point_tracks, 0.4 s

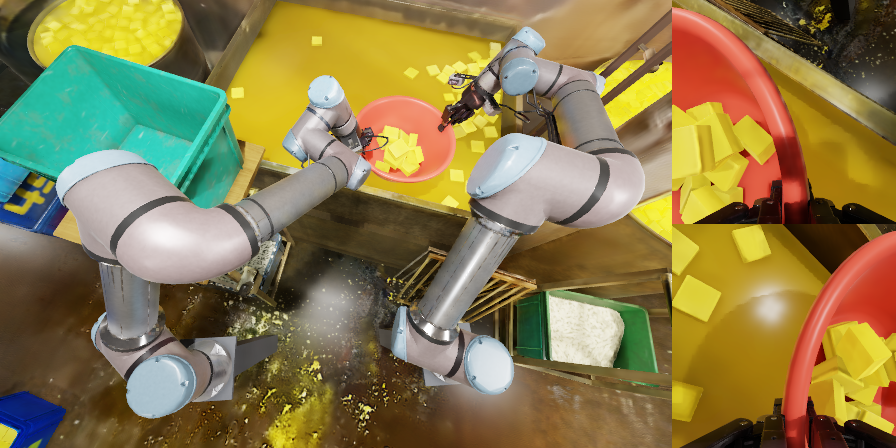R 375 -337 931, -40 42 81, -86 14 -49, 18. L 78 -239 890, 34 20 92, -88 40 24, 18. Camera 953, 3 -34 -94
0: (471.4, 99.8, 0.834)
1: (447.1, 127.7, 0.941)
2: (440.0, 127.3, 0.922)
10: (348.7, 134.0, 0.779)
11: (354.4, 154.8, 0.894)
12: (364.6, 149.6, 0.885)

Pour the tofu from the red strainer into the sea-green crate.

0: (469.5, 98.4, 0.822)
1: (443.5, 126.6, 0.925)
2: (439.6, 126.4, 0.915)
10: (344.5, 132.6, 0.767)
11: (353.3, 152.7, 0.880)
12: (358.8, 149.9, 0.875)
